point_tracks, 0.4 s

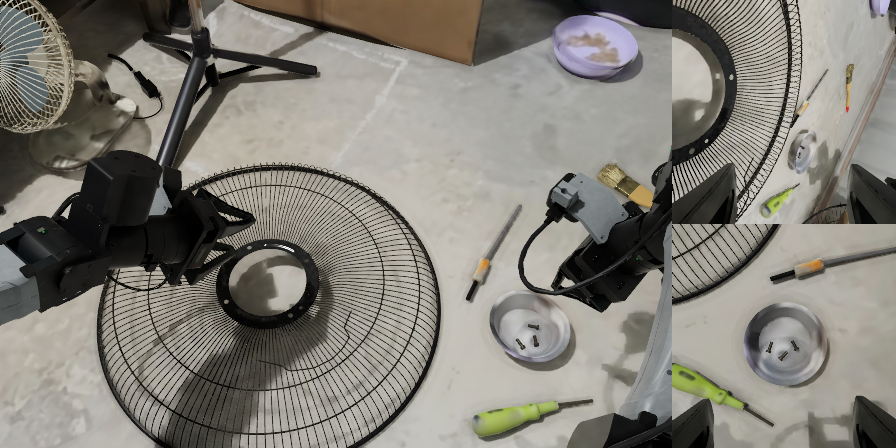R 290 52 756, -25 28 93, 70 -61 37, 69. L -129 14 806, 67 -4 74, 50 -71 -49, 56. Camera 879, 0 -57 -82
0: (648.8, 242.1, 0.645)
1: (556.7, 291.5, 0.740)
2: (598.0, 244.2, 0.773)
10: (151.3, 240.3, 0.717)
11: (247.6, 213.7, 0.787)
12: (222.4, 255.1, 0.825)

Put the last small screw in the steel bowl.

0: (648.8, 242.2, 0.645)
1: (556.5, 291.9, 0.739)
2: (598.1, 244.2, 0.773)
10: (150.8, 248.5, 0.726)
11: (244.8, 229.1, 0.803)
12: (216.3, 270.6, 0.834)
